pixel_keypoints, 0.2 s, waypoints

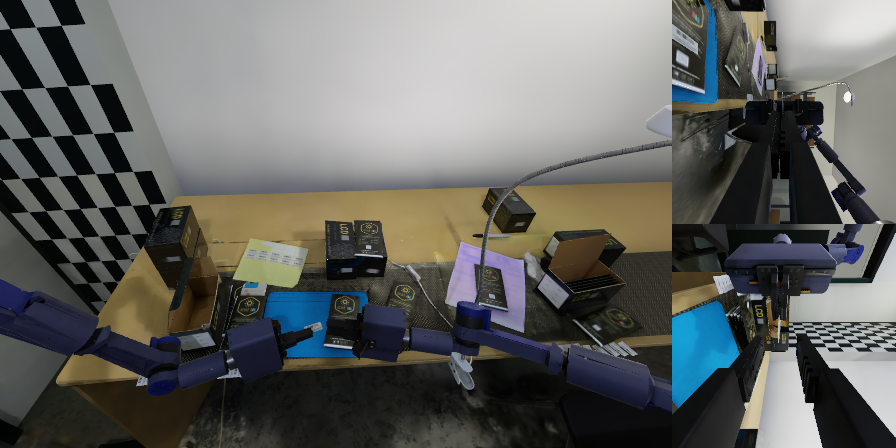R -7 228 640, -99 -10 11, 1 -77 -64, 24. L -64 238 631, 93 -23 28, 1 -77 -64, 1. Base. Camera 744, 1 -77 -64

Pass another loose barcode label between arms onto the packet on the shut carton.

R547667505493665507493646501 L415693500470661503471666497 B500500500
